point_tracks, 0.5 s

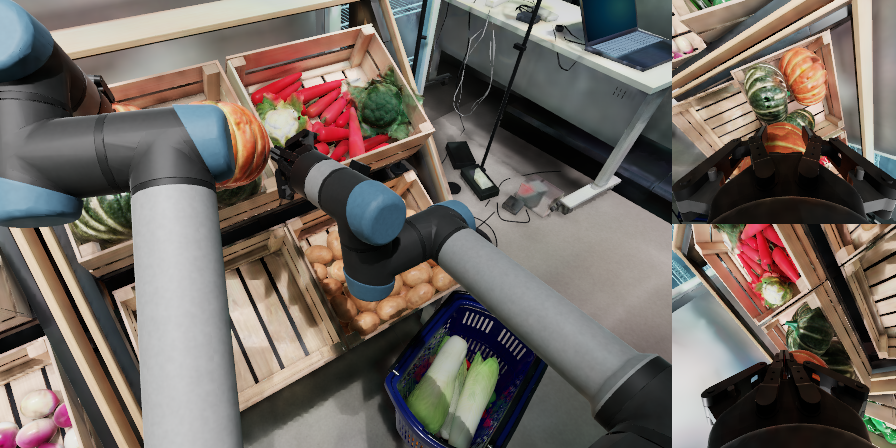R -103 -126 740, -56 -40 73, -37 90 22, 1. L -343 -125 631, -17 12 98, -5 -99 11, 55. Camera 1459, 0 -69 -73
0: (313.6, 175.5, 0.653)
1: (281.2, 148.9, 0.738)
2: (277.2, 159.9, 0.743)
10: (78.9, 113.1, 0.514)
11: (113.5, 119.5, 0.636)
12: (113.0, 166.9, 0.627)

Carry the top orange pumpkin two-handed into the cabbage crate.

0: (314.6, 190.9, 0.645)
1: (280.4, 164.1, 0.730)
2: (276.8, 174.7, 0.734)
10: (85.5, 135.9, 0.519)
11: (119.8, 139.8, 0.641)
12: (119.8, 186.7, 0.631)
